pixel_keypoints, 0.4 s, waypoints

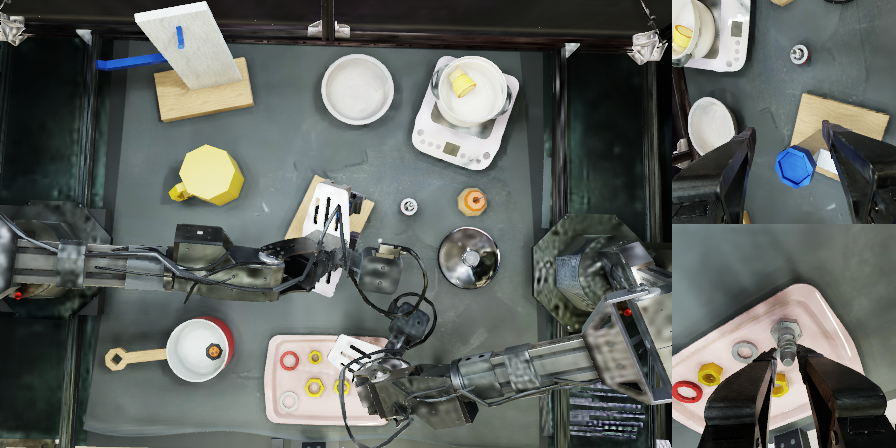R 56 235 800, -2 9 100, 86 52 -3, 14. L 30 -10 691, 49 -28 83, -13 91 39, 53. Camera 860, 1 -9 -100

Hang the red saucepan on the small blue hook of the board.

R540735455527703462538712462 L407595488433584507457525511
